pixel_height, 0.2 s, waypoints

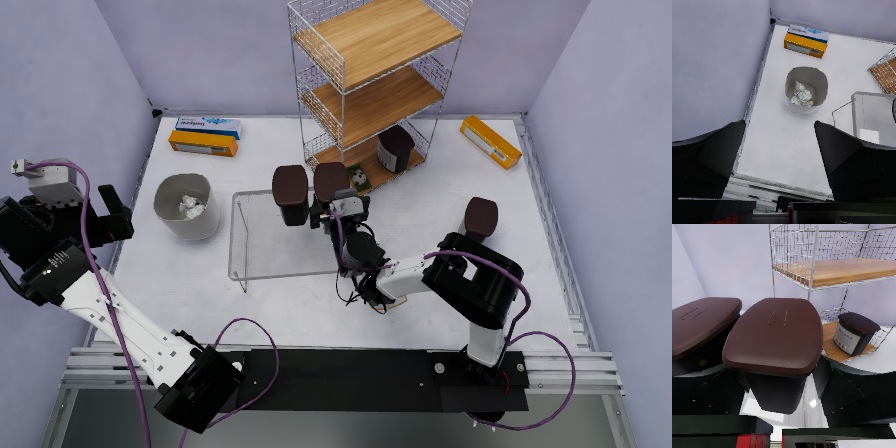R -22 749 499, -23 -15 96, 97 1 23, 74. L -444 626 379, -15 42 90, 99 0 16, 89. Camera 940, -1 87 49, 100 2 0

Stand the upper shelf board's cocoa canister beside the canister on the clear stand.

R334196184498499498464 L101214315500499499501
